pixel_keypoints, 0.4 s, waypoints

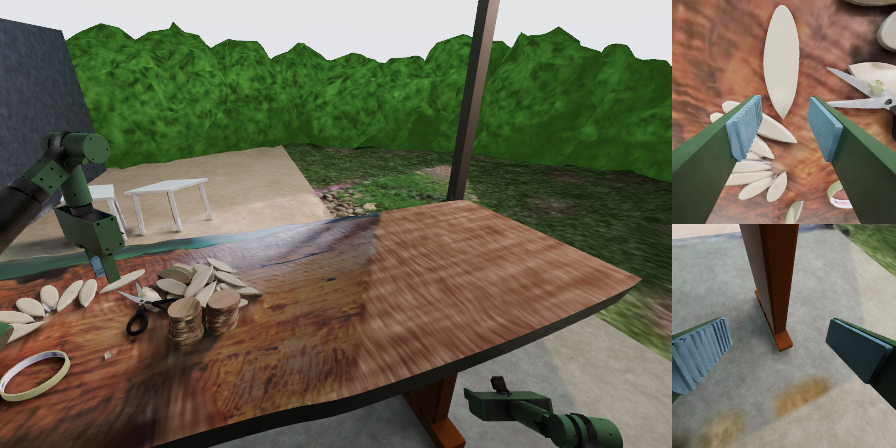R 387 441 831, -3 28 96, 100 0 3, 86. L -515 110 718, 0 90 44, 87 22 -44, 43. Base. Camera 456, 0 -90 -44

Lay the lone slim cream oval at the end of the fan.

R673771500 L233481420263565425247553428 B500500500
